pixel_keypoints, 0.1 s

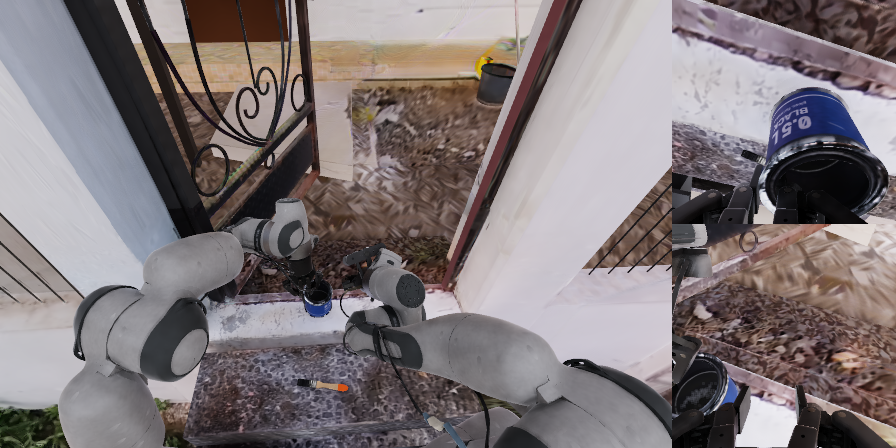R 59 165 988, -28 6 96, 91 -31 29, 44. L -98 247 1025, 10 89 44, 94 -24 26, 17. Camera 1122, 0 -70 -71

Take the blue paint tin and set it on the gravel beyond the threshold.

R523594499500591497515581497 L465564498474609493468611498
